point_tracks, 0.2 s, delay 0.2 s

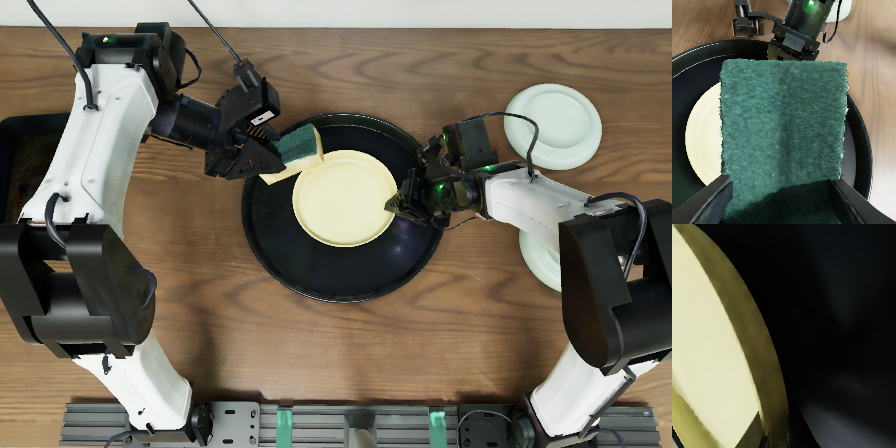R 99 -30 817, -63 13 77, 75 35 56, 8. L -83 -98 645, 80 24 56, 13 83 -54, 42. Camera 788, 0 -32 -95
0: (448.0, 194.8, 0.725)
1: (386.8, 203.7, 0.809)
2: (397.8, 209.7, 0.825)
10: (192.9, 122.8, 0.579)
11: (277.7, 171.1, 0.629)
12: (275.1, 137.4, 0.662)

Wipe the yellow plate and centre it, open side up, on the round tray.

0: (446.7, 196.8, 0.730)
1: (387.5, 206.8, 0.816)
2: (395.2, 211.1, 0.827)
10: (198.1, 116.5, 0.590)
11: (284.2, 148.9, 0.642)
12: (282.7, 139.9, 0.654)
